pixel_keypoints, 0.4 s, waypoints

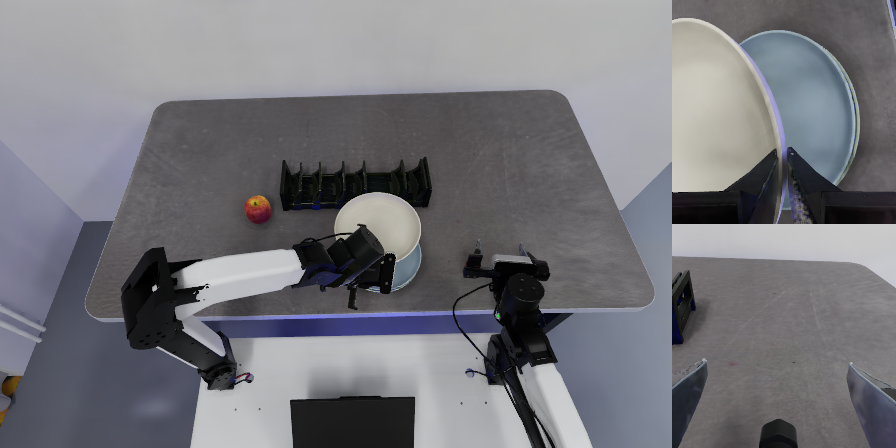R 364 51 887, 14 -70 70, 99 9 -11, 85. L 75 88 866, 42 3 91, -14 99 3, 4. Camera 904, -3 -54 -84

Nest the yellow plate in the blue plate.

L517582514535580514537567514
